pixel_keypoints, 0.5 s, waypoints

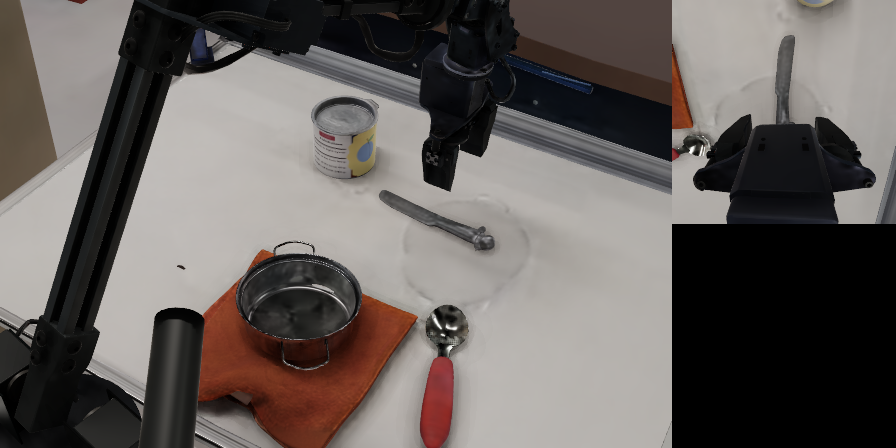R 105 -56 756, -2 74 67, 54 -55 63, 55. Camera 547, 0 -74 -67

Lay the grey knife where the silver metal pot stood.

done
